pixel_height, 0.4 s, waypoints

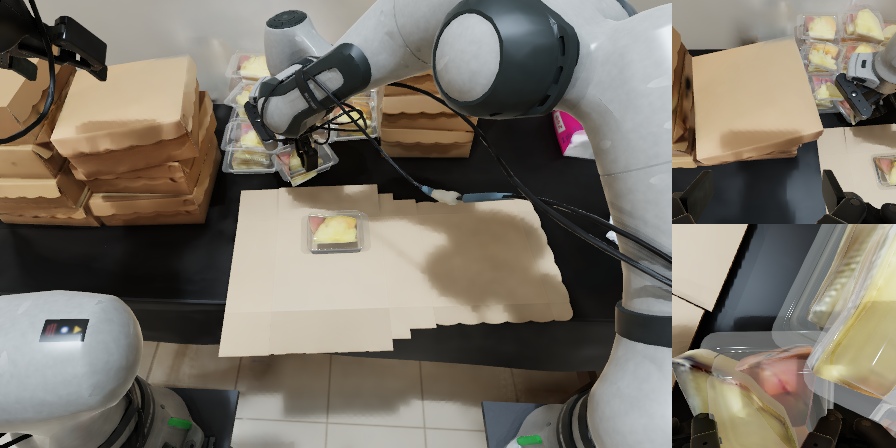R -101 706 692, -3 100 4, -44 -5 90, 63. L -349 312 472, 1 87 50, 100 1 -5, 89. Camera 724, -2 81 59, 100 3 0

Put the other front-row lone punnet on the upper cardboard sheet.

R304156046501500499460
